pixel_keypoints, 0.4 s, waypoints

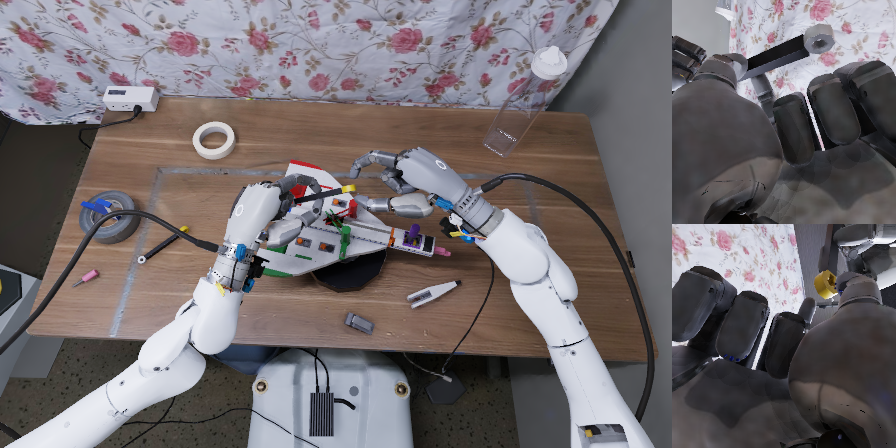R 36 -61 657, -91 17 39, 19 98 1, 27, tips -39 -149 232, -35 -183 234, -13 -144 135, 8 -147 132, 28 -154 129. L -28 -49 692, 76 -22 61, -27 -96 0, 7, tips -54 157 221, -55 173 222, -25 147 126, -5 154 128, 13 161 121. Camera 947, 1 -43 -90

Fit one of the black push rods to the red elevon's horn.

R568429527497429525503474526t500500500i500500500r500500500 L424478502482450502485466502t500500500i500500500
